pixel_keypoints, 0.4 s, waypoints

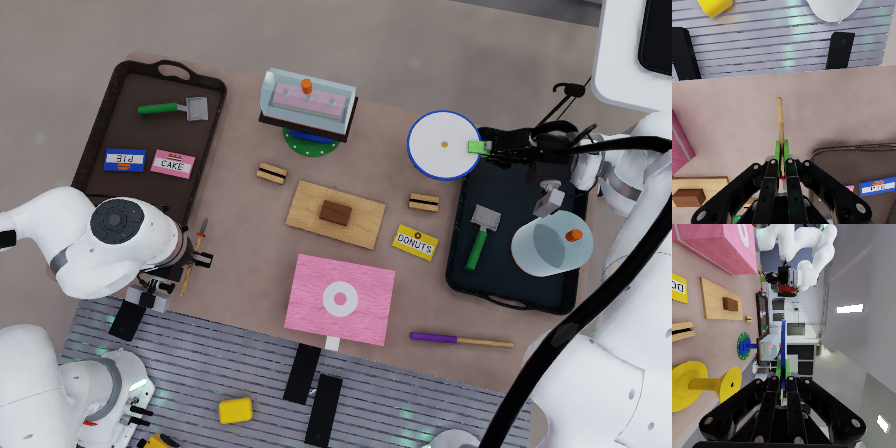R 260 -142 865, -99 -10 5, -3 -23 -97, 8. L -306 75 981, 0 22 97, -97 -24 6, 7. Camera 1048, 0 -22 -98

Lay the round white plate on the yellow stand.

R696373590635369582638363593 L338538500353551500361554500
